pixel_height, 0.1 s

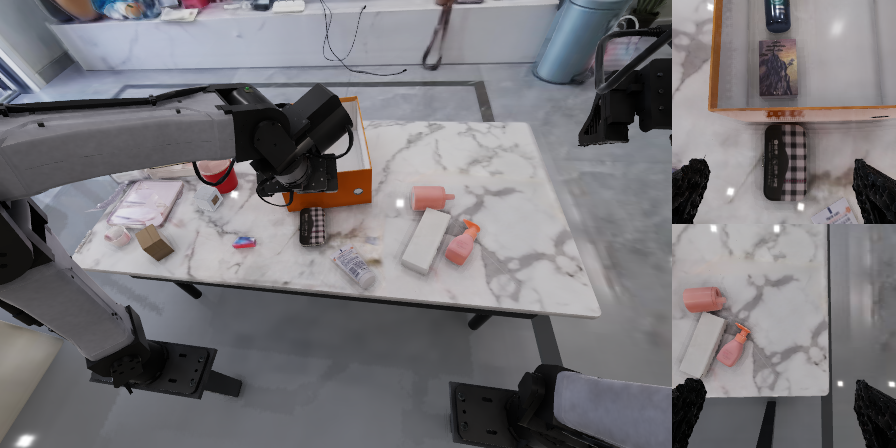R 326 245 277, 8 89 45, 99 -1 -16, 94. L -101 406 392, -6 84 55, 100 4 5, 91. Camera 552, -7 81 58, 100 8 0

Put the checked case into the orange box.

R633137307 L305201120495499493501
